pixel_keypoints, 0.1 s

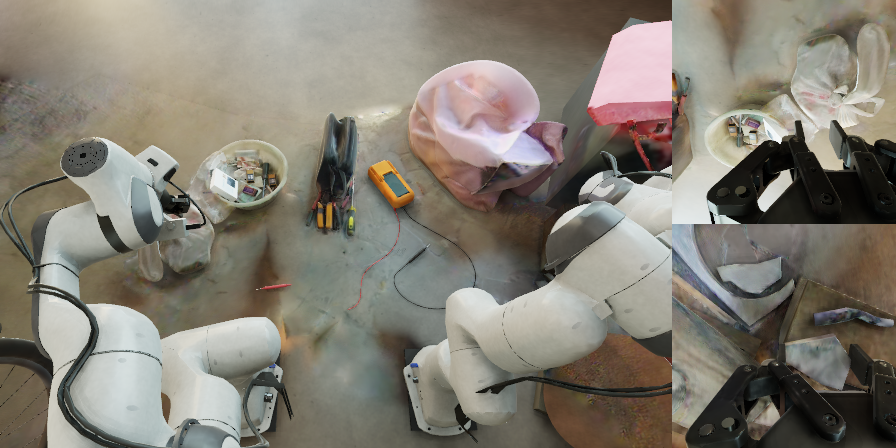R 708 67 1058, -1 48 88, -6 -88 47, 62. L -386 -24 890, -5 22 97, -99 13 -8, 31. Camera 1117, 1 -46 -89

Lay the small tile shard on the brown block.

R777505515753545523747524505 L315463500327487500346483500
